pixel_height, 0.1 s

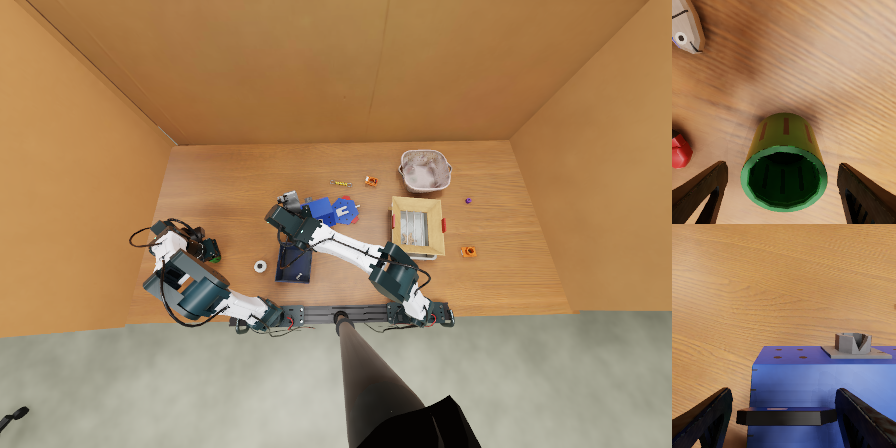R -149 758 326, -23 70 68, 95 0 32, 65. L -472 855 186, -3 100 4, 90 1 43, 65. Camera 896, 0 94 35, 100 0 0

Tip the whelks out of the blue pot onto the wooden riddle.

R295214128498498498501 L211256040500500500501
